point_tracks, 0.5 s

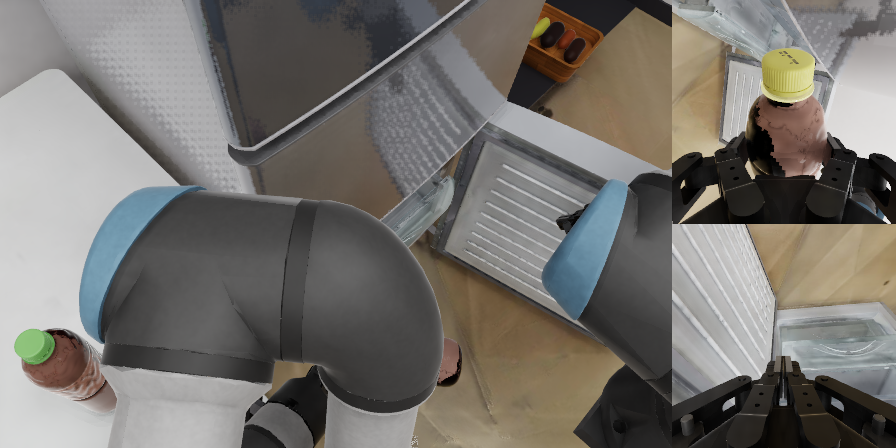R 397 -3 986, -28 9 96, -78 56 -28, 1. L 24 172 775, 52 -40 76, 10 -85 -52, 61. Camera 757, 0 -46 -89
0: (620.6, 214.6, 0.871)
1: (572.2, 218.5, 0.989)
2: (563.8, 225.4, 0.983)
10: (303.6, 408.9, 0.684)
11: (357.5, 328.8, 0.754)
12: (350.2, 373.1, 0.796)

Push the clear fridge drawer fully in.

0: (618.7, 217.7, 0.870)
1: (570.6, 220.3, 0.987)
2: (562.4, 226.4, 0.982)
10: (305.6, 409.1, 0.686)
11: (357.4, 339.8, 0.765)
12: (354.2, 362.5, 0.787)
